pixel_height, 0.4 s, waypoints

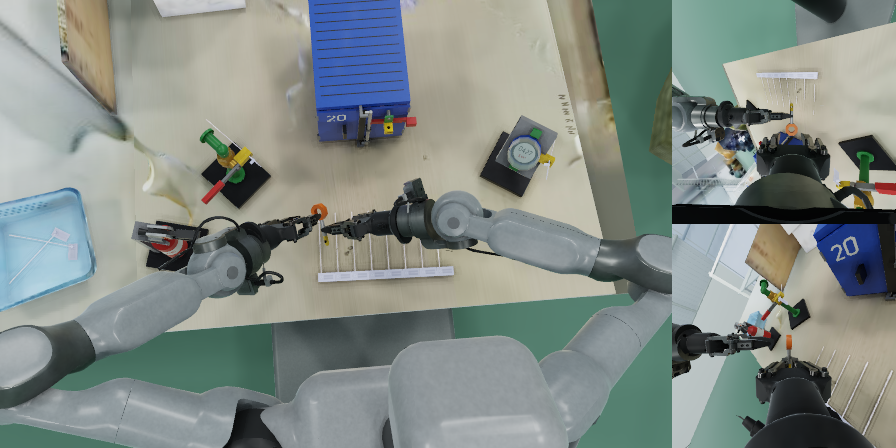R -26 1349 267, -82 57 3, 52 73 44, 9. L -63 1299 281, 53 72 45, -82 57 4, 53. Camera 1492, 0 98 20, 100 0 0

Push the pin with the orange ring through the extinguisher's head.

R326229144500500500491 L318213163500501500501
